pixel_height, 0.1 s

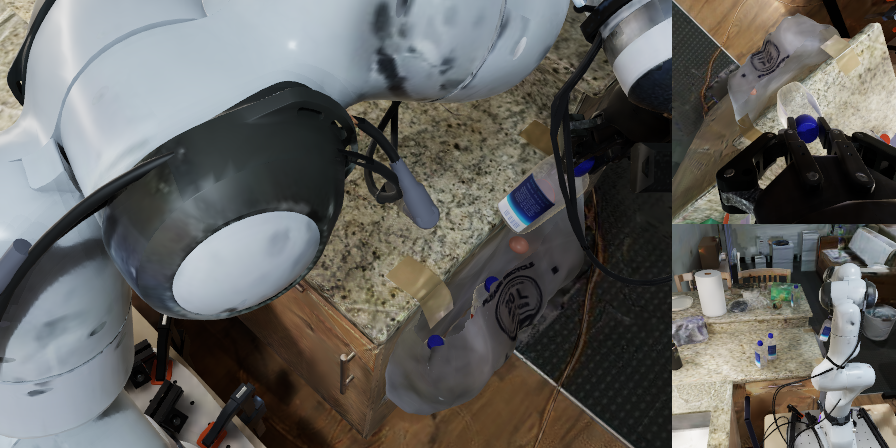R 289 643 457, -19 97 17, -98 -17 -10, 31. Camera 854, 0 86 50, 100 0 0

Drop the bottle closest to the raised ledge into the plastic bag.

R603183196503510507469
